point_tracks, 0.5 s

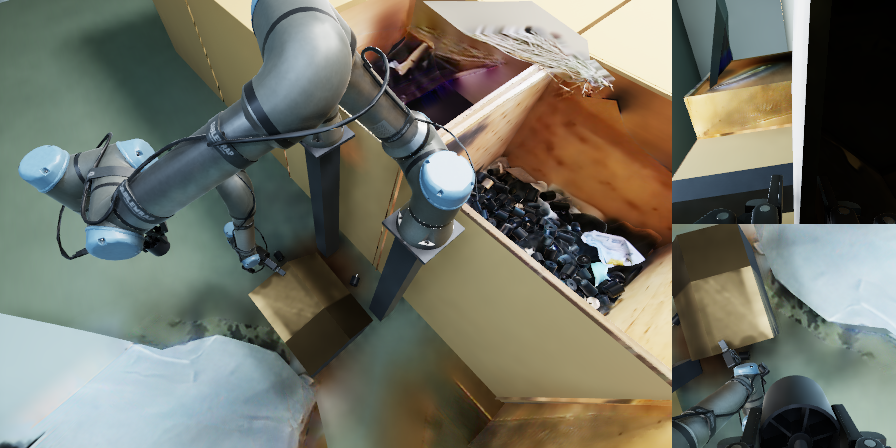R -464 49 790, 8 50 86, -90 42 -15, 47. L -240 226 1409, 80 53 -28, 9 36 93, 24. Camera 1674, 0 -49 -87
0: (122.3, 219.3, 0.686)
1: (167.2, 237.7, 0.795)
2: (141.4, 248.8, 0.785)
10: (263.9, 258.9, 1.442)
11: (284.6, 274.6, 1.430)
12: (282.2, 272.5, 1.388)

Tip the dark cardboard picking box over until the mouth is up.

0: (122.3, 219.3, 0.686)
1: (159.5, 240.9, 0.792)
2: (149.1, 245.4, 0.788)
10: (265.2, 261.0, 1.416)
11: (286.3, 277.1, 1.409)
12: (284.2, 275.5, 1.367)
